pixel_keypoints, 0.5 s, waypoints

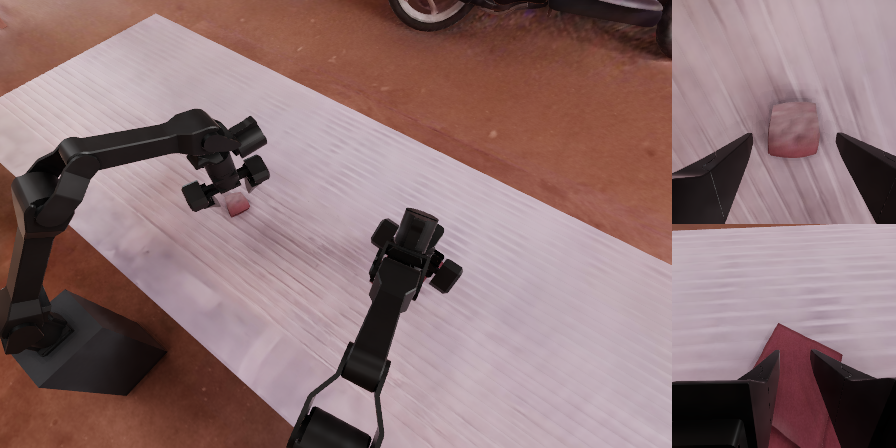R 192 54 732, 45 -13 88, 77 55 -31, 28. L -251 -67 803, -9 37 93, 86 -45 26, 73. Camera 698, 0 -50 -86

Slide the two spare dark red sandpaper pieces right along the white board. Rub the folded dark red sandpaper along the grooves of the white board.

R577561544581534536597550540 L390430526415455520386476525
